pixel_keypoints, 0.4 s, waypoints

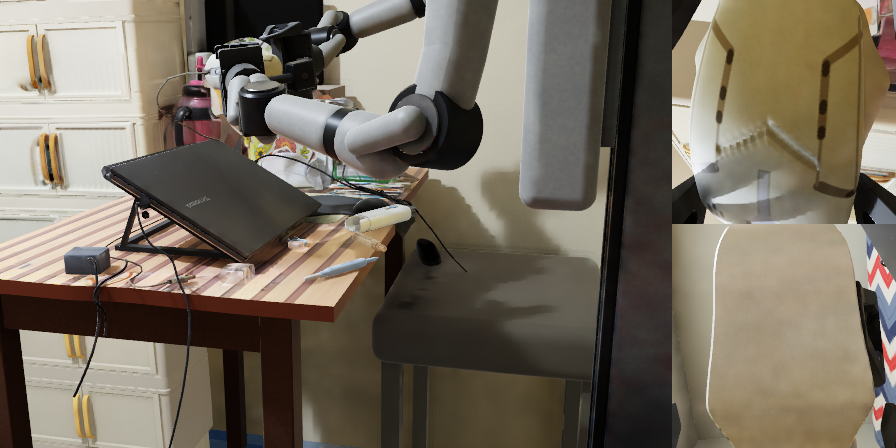R -110 -261 1262, -49 25 -84, 11 97 22, 84. L -162 -243 1230, -27 -33 90, 7 93 37, 61. Camera 307, -1 -97 -24

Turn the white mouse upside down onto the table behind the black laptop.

R466257486424217485431310484 L411292500402302498397241501
